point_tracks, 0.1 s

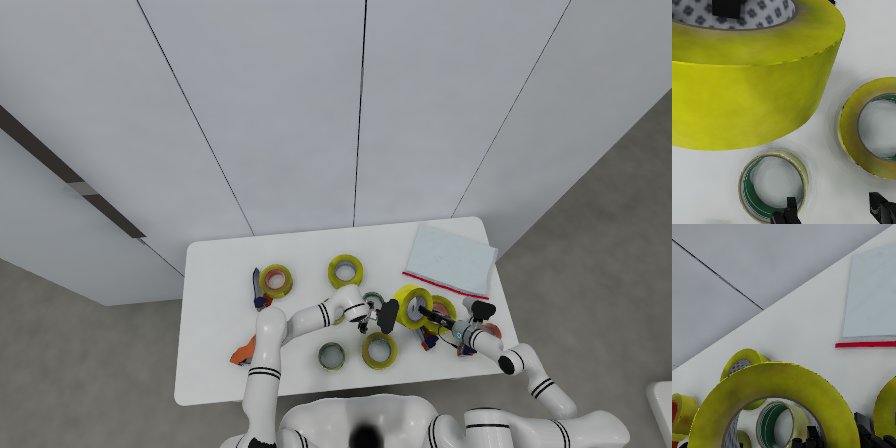R 290 278 1222, -46 -17 87, 82 29 49, 29. L 106 311 1265, 19 31 93, -30 92 -25, 61. Camera 1397, -2 -45 -90
0: (453.8, 325.7, 1.117)
1: (421.2, 309.2, 1.210)
2: (431.8, 311.9, 1.234)
10: (363.6, 314.3, 1.154)
11: (364.4, 329.6, 1.255)
12: (371.3, 305.7, 1.275)

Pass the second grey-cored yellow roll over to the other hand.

0: (445.7, 334.2, 1.134)
1: (416.5, 315.5, 1.229)
2: (420.7, 316.2, 1.240)
10: (365.4, 316.1, 1.116)
11: (373.3, 334.7, 1.208)
12: (371.6, 308.6, 1.239)
